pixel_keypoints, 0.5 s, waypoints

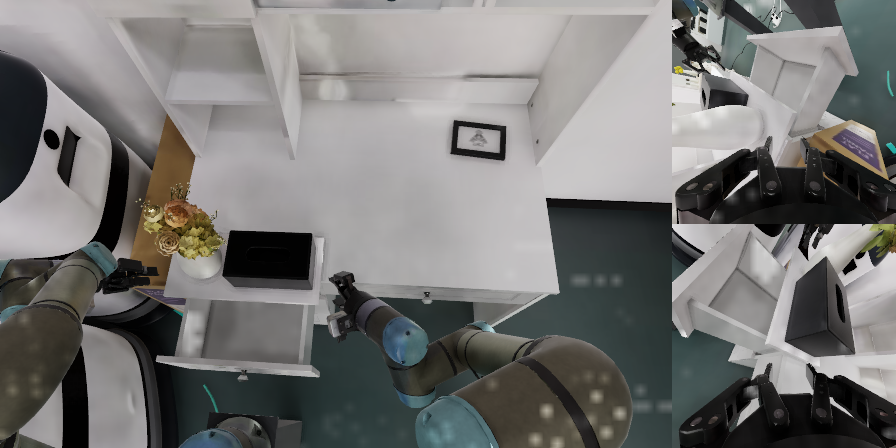R 1 162 1023, -43 -18 89, -19 -94 -29, 56. L -481 135 1072, 71 8 70, -62 55 56, 47. Camera 1057, -5 -40 -92

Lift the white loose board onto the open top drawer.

R535647563500616526496598503 L264575529314586516319572499
